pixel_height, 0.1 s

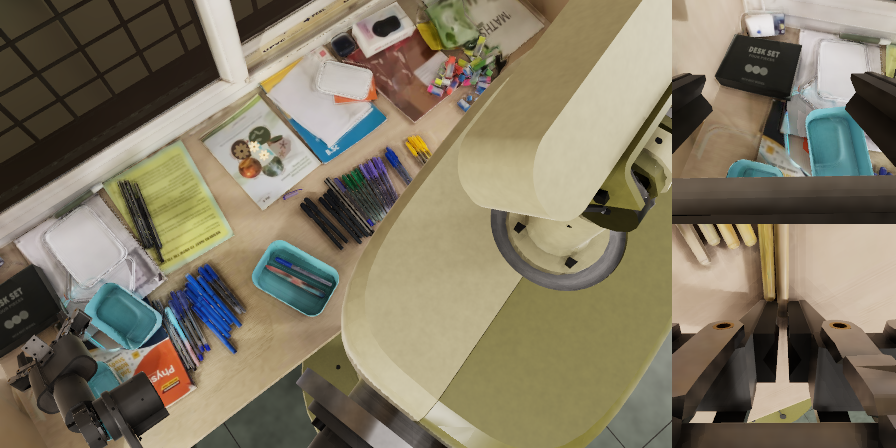R 294 1272 473, -1 100 1, 99 1 15, 5. L -513 1034 122, -57 69 44, 62 2 78, 78. Base. Camera 1287, 0 95 30, 100 0 0

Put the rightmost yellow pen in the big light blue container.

R462196017500500500495 L044336253500500500500
